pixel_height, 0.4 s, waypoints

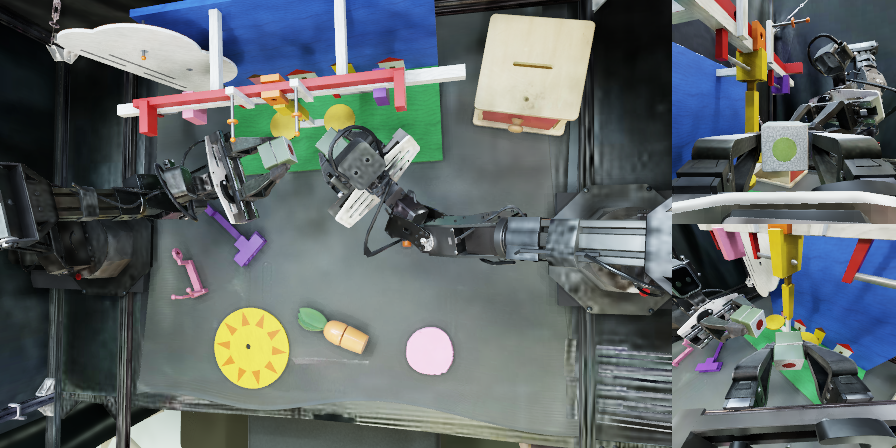R -165 690 149, -70 34 63, 68 1 74, 38. L -250 685 141, 90 -32 29, 30 0 -95, 36. Camera 875, -23 97 5, 97 23 0

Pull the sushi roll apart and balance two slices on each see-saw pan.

R334127182502498500462 L279131190499501500464
